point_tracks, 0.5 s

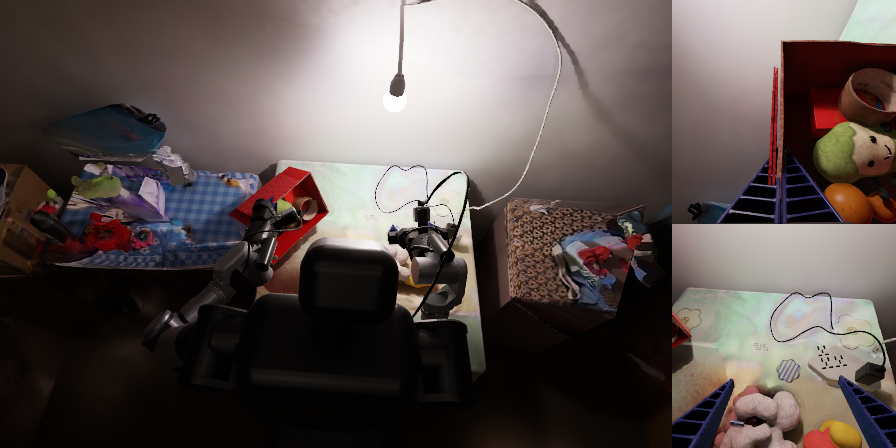R 226 3 1235, -9 -44 89, 100 -7 7, 103. L -193 -82 1292, 18 -67 72, 37 72 59, 4. Camera 1337, 1 -48 -88
0: (421.9, 244.3, 1.128)
1: (390.6, 226.4, 1.230)
2: (430.7, 223.6, 1.239)
10: (263.6, 223.7, 1.206)
11: (276.8, 201.0, 1.299)
12: (273.3, 195.3, 1.285)

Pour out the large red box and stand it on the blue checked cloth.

10: (285.2, 230.1, 1.223)
11: (295.9, 202.9, 1.304)
12: (294.3, 198.6, 1.289)
